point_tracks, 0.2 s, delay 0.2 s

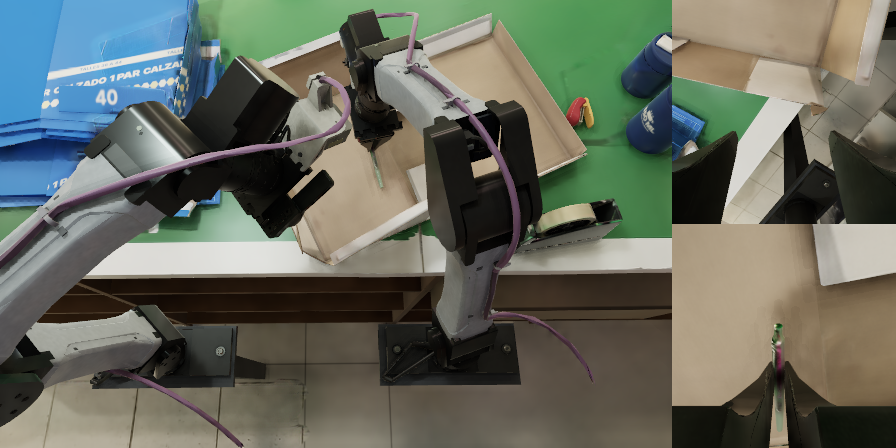R 62 -147 851, -4 10 99, 98 -21 7, 7. L -72 -36 626, 41 2 91, 58 76 -28, 69. Camera 796, 0 -32 -95
0: (379.5, 121.3, 0.732)
1: (363.1, 144.1, 0.850)
2: (377.7, 141.1, 0.852)
10: (225.5, 189.2, 0.517)
11: (300.4, 222.7, 0.614)
12: (263.5, 172.5, 0.639)

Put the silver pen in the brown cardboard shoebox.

0: (376.8, 126.2, 0.748)
1: (362.8, 148.0, 0.867)
2: (374.1, 145.9, 0.868)
10: (223.7, 194.9, 0.513)
11: (299.0, 231.6, 0.608)
12: (266.4, 176.9, 0.633)
